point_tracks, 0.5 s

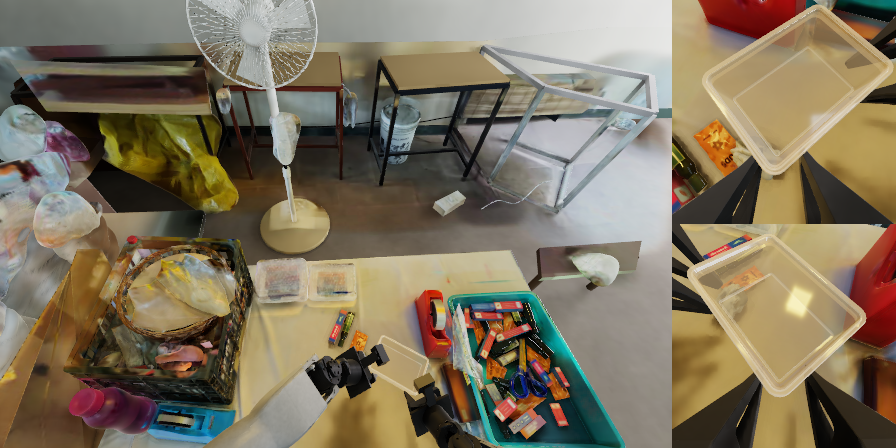R 205 442 795, -26 -10 96, 93 -31 22, 41. L 93 397 820, 59 31 75, 37 72 -59, 35. Base. Camera 961, 0 -63 -78
0: (441.1, 425.8, 0.679)
1: (403.9, 396.9, 0.788)
2: (424.0, 386.9, 0.801)
10: (345.1, 372.7, 0.731)
11: (374.6, 380.4, 0.804)
12: (365.9, 360.0, 0.837)
base: (0.000, 0.000, 0.000)

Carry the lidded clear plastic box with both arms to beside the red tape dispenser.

0: (424.9, 412.9, 0.688)
1: (394.8, 382.2, 0.802)
2: (415.9, 377.2, 0.809)
10: (343.1, 339.9, 0.768)
11: (371.8, 355.6, 0.832)
12: (367.1, 336.0, 0.865)
